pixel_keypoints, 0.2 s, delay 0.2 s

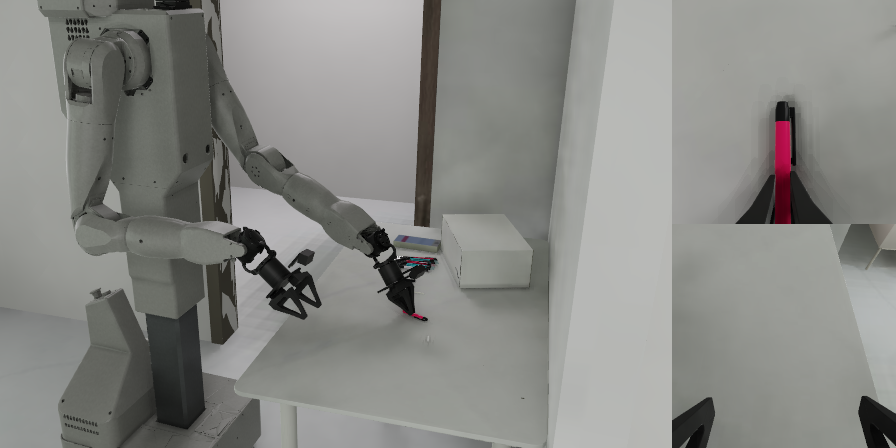R -62 199 1554, 71 69 -11, -35 20 -92, 89. L 207 241 1834, 46 88 -10, -66 26 -71, 9. Base. Camera 869, 0 -94 -34

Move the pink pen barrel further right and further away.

L554572499568635494579624504 B500500500
